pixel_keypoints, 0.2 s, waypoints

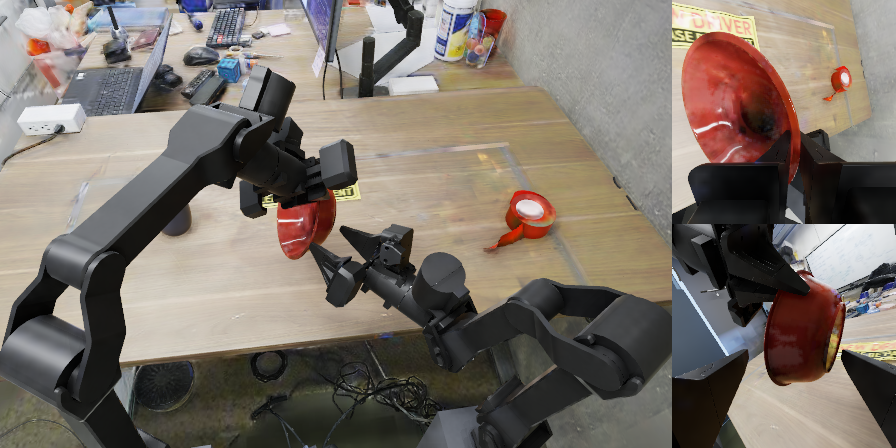R -7 26 679, -78 -54 32, 52 -27 81, 86. L -22 -44 669, 51 22 83, 85 -25 -46, 3. Camera 723, 0 -64 -76

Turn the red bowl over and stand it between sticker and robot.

R569599485488548489521518484 L438420499491455502481460498
